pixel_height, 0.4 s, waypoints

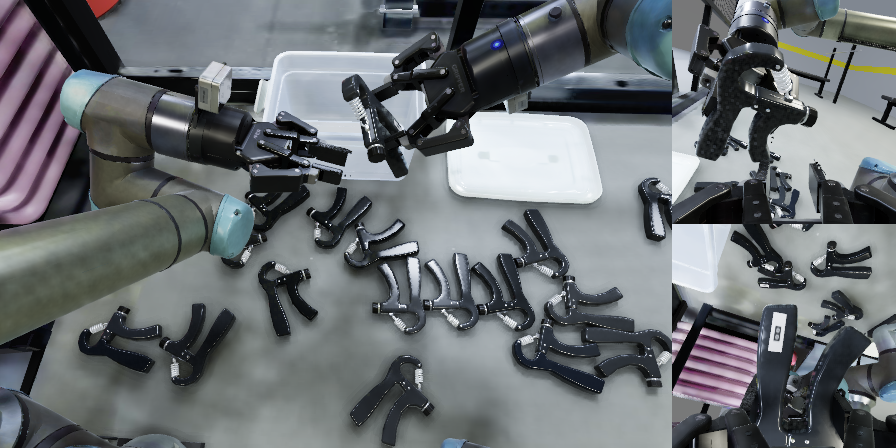R 44 383 350, -86 51 -7, 19 20 -96, 61. L -12 414 306, 97 16 -21, -16 -26 -95, 35. Camera 765, -2 88 48, 100 2 0

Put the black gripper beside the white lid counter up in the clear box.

R382104314482500451460 L335166351501500500500
